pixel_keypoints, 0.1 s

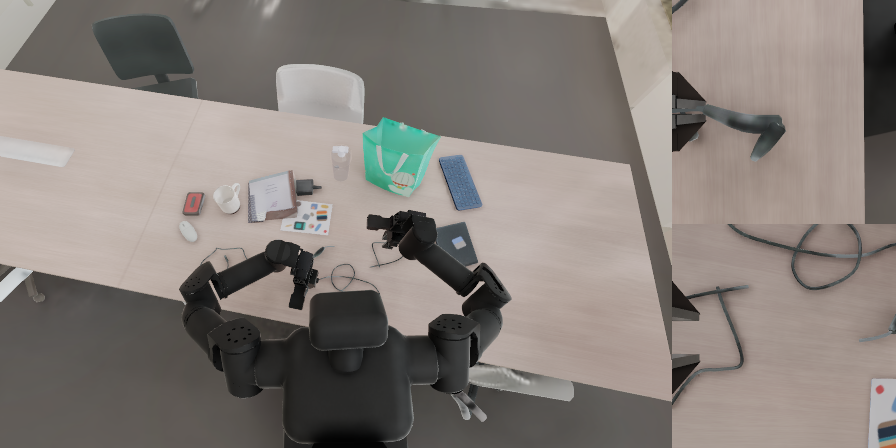R 189 67 1314, -24 39 89, 7 -91 41, 26. L -105 228 1320, 2 43 91, -98 -17 10, 4. Camera 1342, -1 -42 -91

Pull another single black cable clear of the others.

R563509500550537498550516502 L457573498459587498463587499
